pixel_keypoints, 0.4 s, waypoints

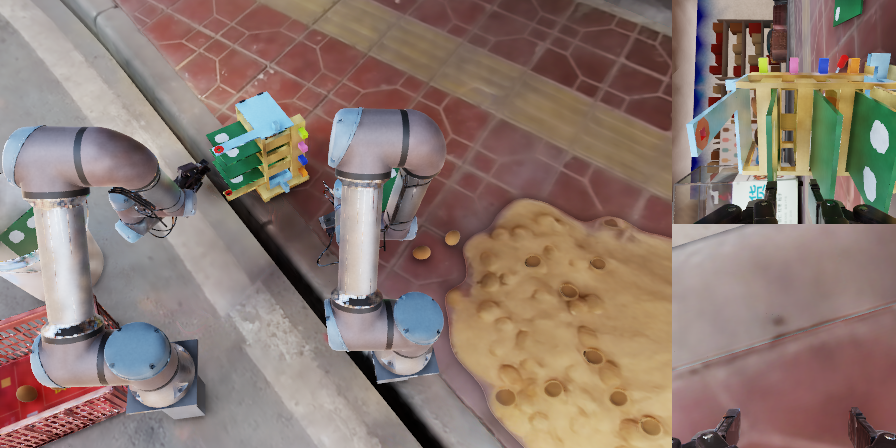R 43 46 1577, 4 48 88, -36 -81 46, 86. L -416 -181 1500, 60 -66 44, -6 52 85, 28. Camera 1546, 6 -52 -85

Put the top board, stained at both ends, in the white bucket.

R512494500518538502508503499 L340448482369416481366405486
